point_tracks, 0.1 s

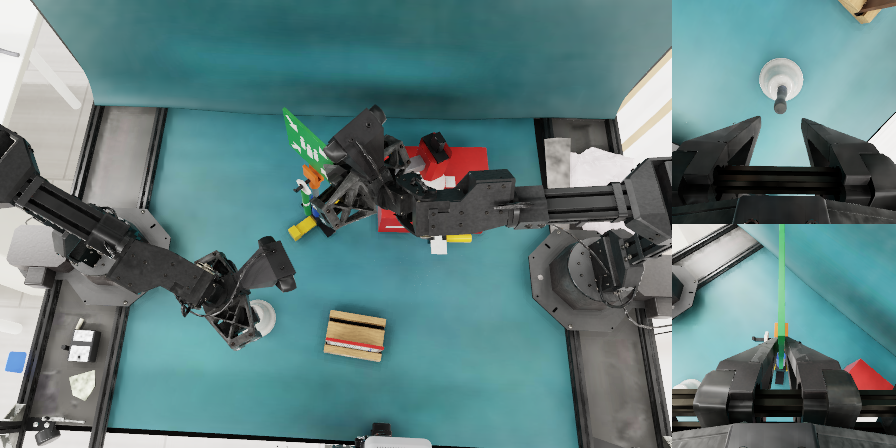R -6 -87 744, -55 -36 75, 73 -65 23, 5. L -163 142 833, 10 30 95, 46 83 -31, 35. Camera 988, 0 -34 -94
0: (381.4, 190.8, 0.654)
1: (326.4, 172.0, 0.742)
2: (338.2, 161.9, 0.747)
10: (217.8, 295.7, 0.719)
11: (247.1, 321.3, 0.824)
12: (234.4, 292.9, 0.841)

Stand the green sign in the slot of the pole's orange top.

0: (382.0, 191.7, 0.657)
1: (328.0, 171.8, 0.744)
2: (337.4, 163.7, 0.749)
10: (218.0, 295.5, 0.719)
11: (247.0, 320.9, 0.825)
12: (234.6, 293.1, 0.841)
